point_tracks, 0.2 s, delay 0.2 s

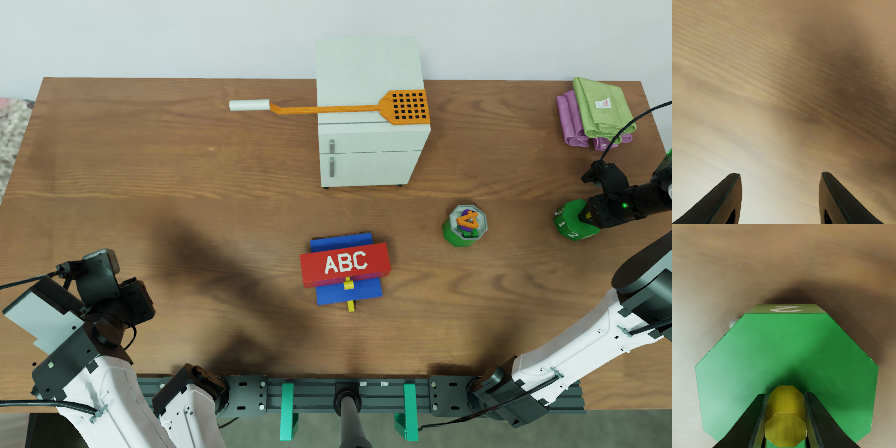R 550 -20 804, -7 17 98, 96 -24 11, 16. L -365 119 652, -24 -22 95, 92 -36 15, 38. Camera 794, 1 -34 -94
0: (635.9, 202.5, 0.686)
1: (580.5, 216.9, 0.802)
2: (595.1, 212.9, 0.806)
10: (105.3, 323.4, 0.538)
11: (145.8, 285.0, 0.656)
12: (113.2, 297.6, 0.647)

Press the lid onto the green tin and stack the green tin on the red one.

0: (656.4, 191.5, 0.642)
1: (597.9, 207.0, 0.759)
2: (607.2, 204.5, 0.762)
10: (105.4, 323.3, 0.538)
11: (146.0, 284.9, 0.656)
12: (113.1, 297.6, 0.647)
